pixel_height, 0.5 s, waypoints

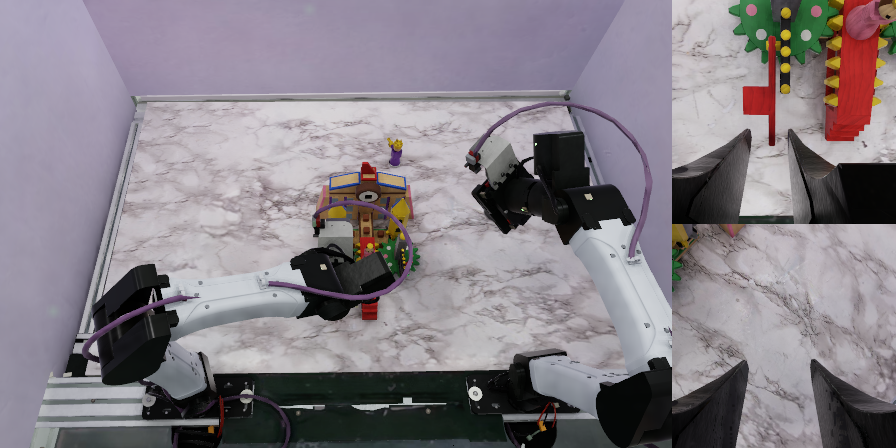R 293 736 465, -31 74 60, 68 -26 68, 46. L -4 847 345, -1 78 63, 100 0 2, 26. Camera 944, 0 87 50, 100 0 0

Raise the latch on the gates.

R496204209500500500501 L334290088499501501499
